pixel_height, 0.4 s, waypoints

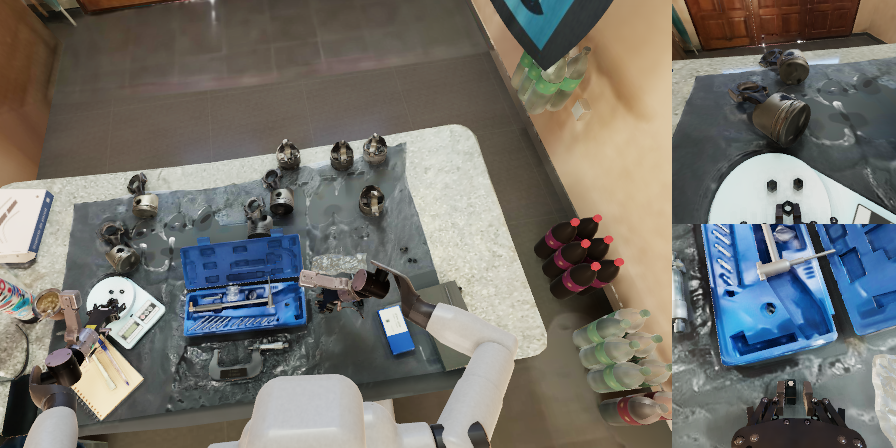R -69 1235 360, -56 82 8, 15 0 99, 20. L -691 1220 349, 0 58 82, 100 0 1, 11. Camera 1264, -1 89 45, 100 2 0

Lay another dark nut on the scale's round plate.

R319301017500499500502 L113303041500500500494
